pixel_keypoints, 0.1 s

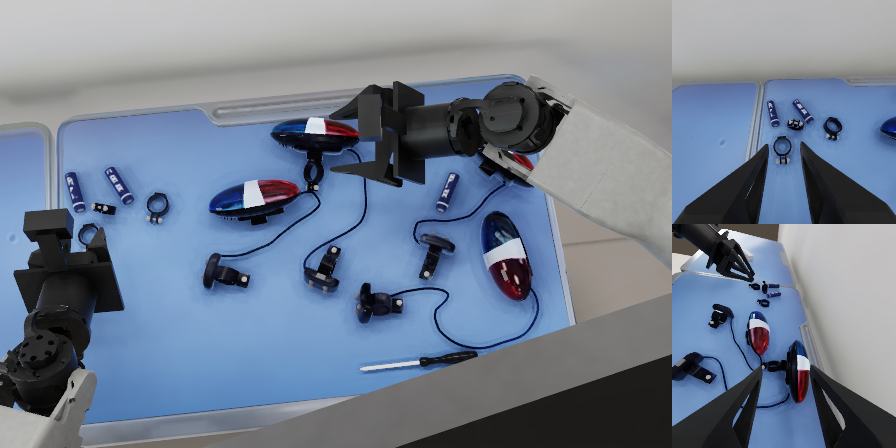R 6 -92 950, -86 6 51, 0 -99 11, 57. L -290 19 963, -7 -61 79, 100 -9 2, 38. Camera 964, 0 -30 -95

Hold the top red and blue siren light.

R613350502516421501518318505 L229634494275523495221530495
